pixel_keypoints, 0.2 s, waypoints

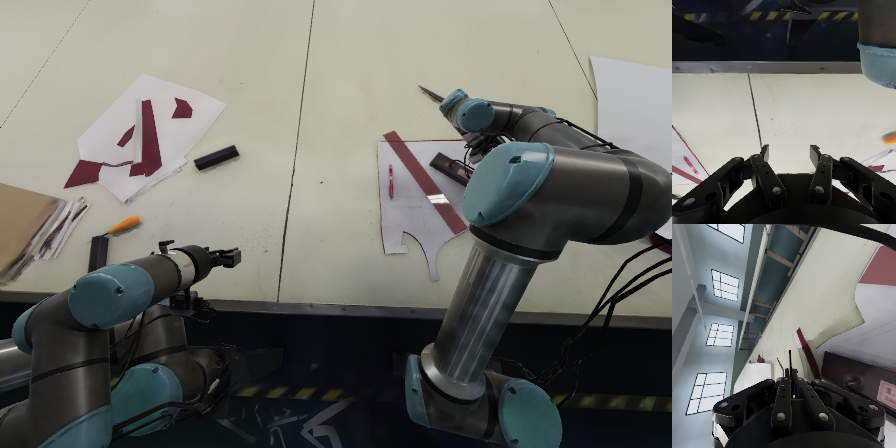R 551 -143 800, 73 66 20, -42 19 89, 5. L -280 68 637, 3 -9 100, -100 -3 3, 68. Camera 794, -1 -39 -92

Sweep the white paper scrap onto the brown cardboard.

R667383469687428498680430487 L358559501370540500402542501
